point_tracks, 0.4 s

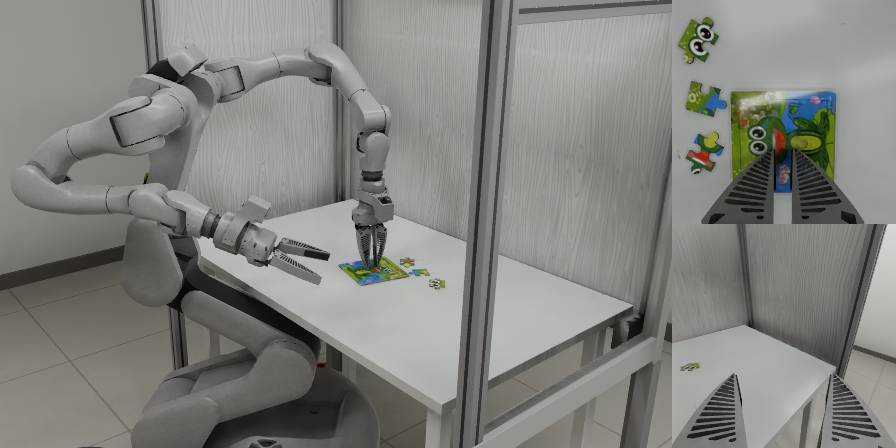R -33 94 1573, 93 36 0, -12 33 -94, 119. L 99 104 2019, 0 94 33, -91 14 -38, 21. Camera 814, 0 -94 -34
0: (269.4, 247.3, 1.573)
1: (325.4, 255.3, 1.638)
2: (316.2, 280.0, 1.508)
10: (371.9, 220.7, 1.979)
11: (364.7, 262.6, 2.011)
12: (378.0, 260.3, 2.026)

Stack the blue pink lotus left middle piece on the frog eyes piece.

10: (372.6, 221.0, 1.976)
11: (365.5, 263.1, 2.007)
12: (379.0, 260.8, 2.023)
